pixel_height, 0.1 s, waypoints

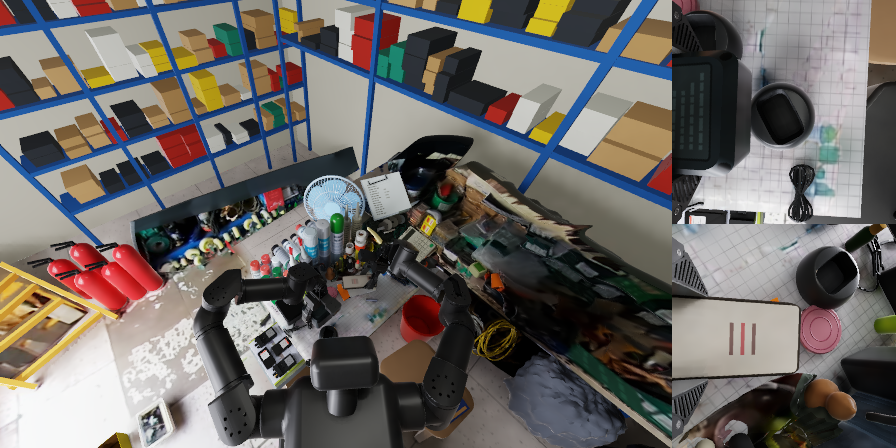R 141 1178 673, -38 92 -8, -9 5 100, 73. L -73 1144 493, 0 100 -2, -73 -1 -69, 84. Camera 1255, 0 75 66, 100 0 0

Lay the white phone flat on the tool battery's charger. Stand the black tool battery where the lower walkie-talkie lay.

R364281076500500500459 L328318107498506500459
